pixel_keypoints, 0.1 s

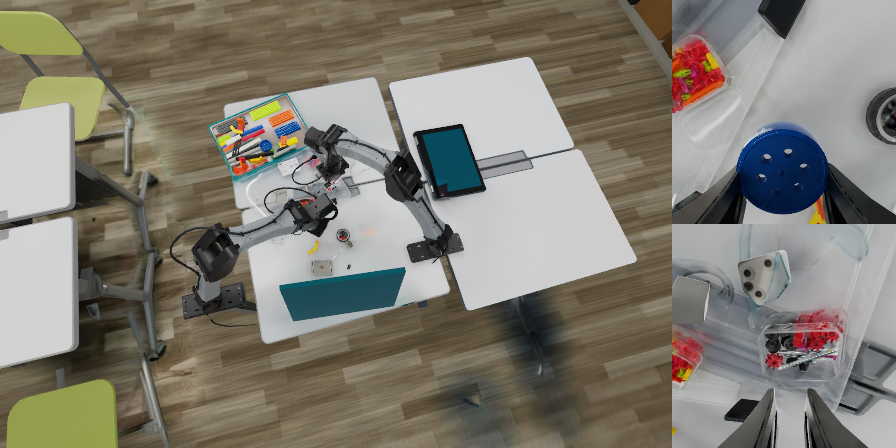R -15 -163 1196, -4 41 91, 81 -52 27, 20. L -71 -3 1142, 12 6 99, 86 49 -14, 48. Camera 1160, 2 -29 -96

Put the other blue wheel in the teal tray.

R515421476511452479515444478 L457472496473478498459467495
